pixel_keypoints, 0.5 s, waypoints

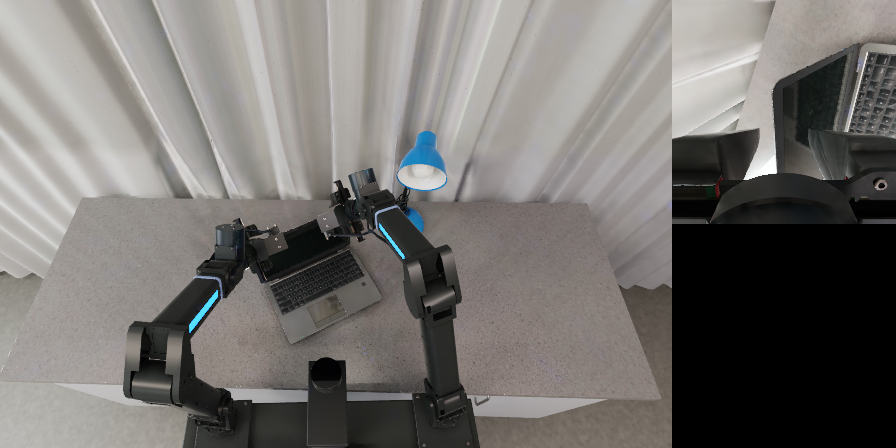R 0 -26 1091, -48 9 87, 36 93 10, 47. L -193 50 1038, 25 -23 94, -35 -93 -13, 46. Camera 1129, -2 -53 -85

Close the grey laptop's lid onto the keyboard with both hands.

R522483525498479524503503522 L409554527426522526434547522
